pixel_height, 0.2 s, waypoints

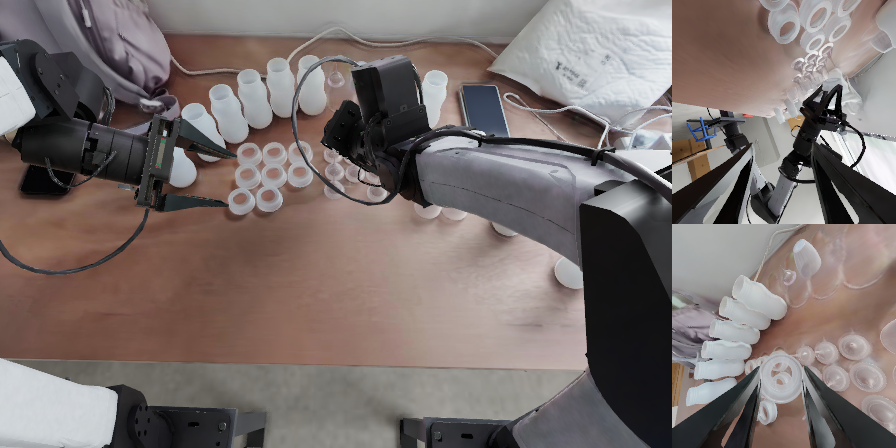R 6 469 385, -37 64 67, 78 60 -15, 42. L -148 402 256, 85 53 6, 16 -36 92, 59. Camera 564, 0 90 43, 100 1 0

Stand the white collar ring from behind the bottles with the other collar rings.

R308161117514496538484 L222179165500500499499
